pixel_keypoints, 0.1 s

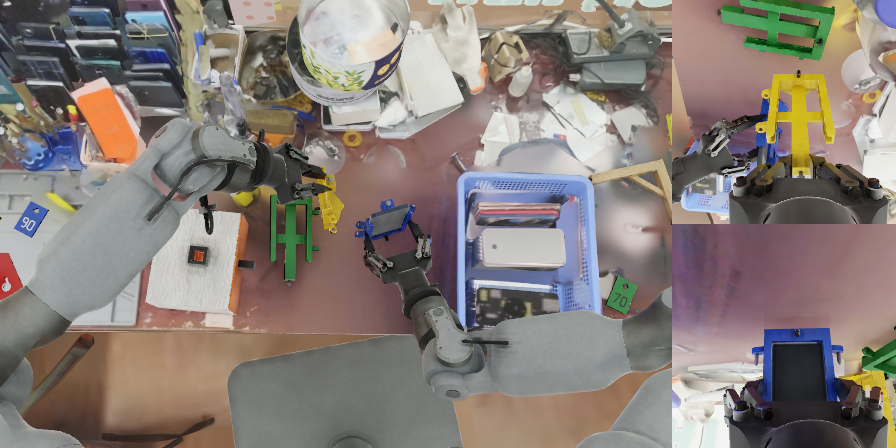R 93 4 1187, -27 -70 67, -95 30 -7, 79. L -16 -67 1072, 60 10 79, -17 -95 25, 20. Camera 1228, 0 -25 -97

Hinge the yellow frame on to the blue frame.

R573578503565497502535511504 L447423507495432504497449508
